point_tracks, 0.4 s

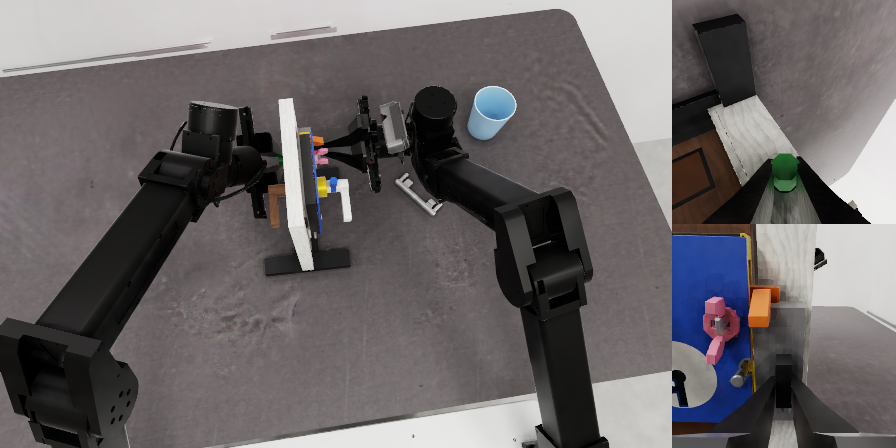R -20 -126 719, -99 11 -2, -11 -93 34, 10. L -95 -109 734, 45 -21 87, -11 -98 -18, 15. Camera 747, -1 -35 -94
0: (395.4, 140.8, 0.721)
1: (325.1, 156.2, 0.714)
2: (323.3, 140.7, 0.724)
10: (234.8, 166.5, 0.630)
11: (279.2, 149.8, 0.731)
12: (281.9, 170.4, 0.738)

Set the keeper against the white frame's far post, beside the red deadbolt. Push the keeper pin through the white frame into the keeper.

0: (393.1, 141.9, 0.721)
1: (322.6, 155.4, 0.714)
2: (321.3, 144.9, 0.721)
10: (237.1, 166.7, 0.629)
11: (283.3, 154.9, 0.731)
12: (284.7, 166.7, 0.735)
